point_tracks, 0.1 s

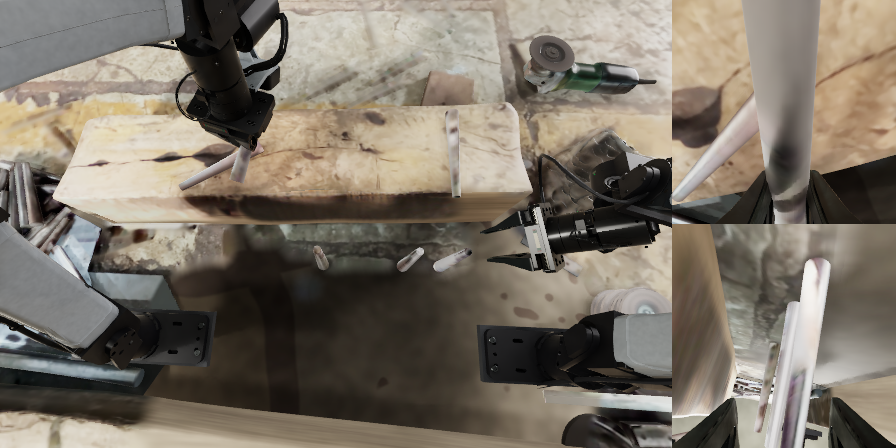R 267 35 547, -68 19 71, 19 98 -9, 45. L -143 -132 512, -3 33 94, 95 30 -7, 19. Camera 533, -2 -27 -96
0: (578.9, 232.0, 0.462)
1: (488.8, 225.7, 0.550)
2: (497.5, 263.2, 0.544)
10: (223.4, 86.1, 0.399)
11: (257.3, 144.7, 0.511)
12: (234.4, 137.7, 0.514)

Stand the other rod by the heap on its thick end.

0: (581.3, 228.7, 0.446)
1: (491.6, 224.4, 0.543)
2: (504.1, 261.9, 0.540)
10: (243.2, 91.1, 0.374)
11: (274.4, 132.4, 0.493)
12: (262.0, 129.0, 0.494)
